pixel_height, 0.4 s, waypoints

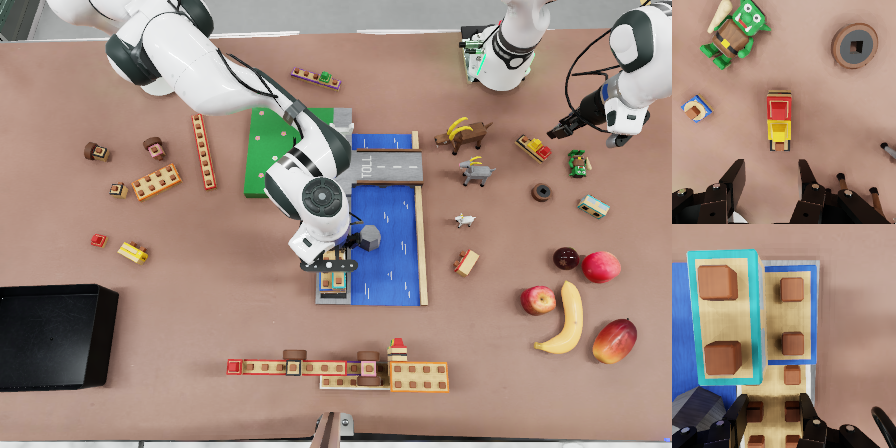R -25 973 277, 1 100 2, -100 2 -1, 46. L 565 914 582, -17 96 21, -74 1 -67, 48. Camera 1047, -2 94 33, 100 2 0

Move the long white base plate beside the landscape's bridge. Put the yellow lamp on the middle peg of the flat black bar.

R332252061498504501460 L558129131500500500499
